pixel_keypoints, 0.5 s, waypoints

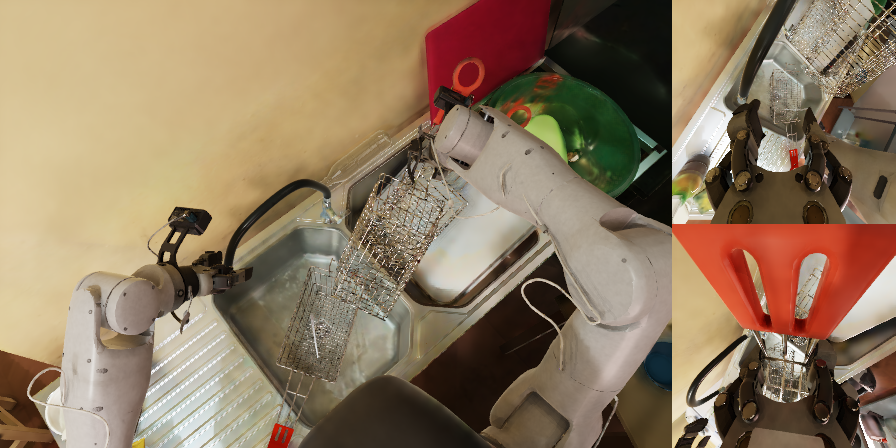R 181 -131 1030, -15 0 99, 92 38 14, 55. L -185 84 906, 49 -10 87, 87 8 -48, 55. Camera 1305, 0 -40 -91

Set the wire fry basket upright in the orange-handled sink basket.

R579449426538440423554436426 L358590496429577477405592485
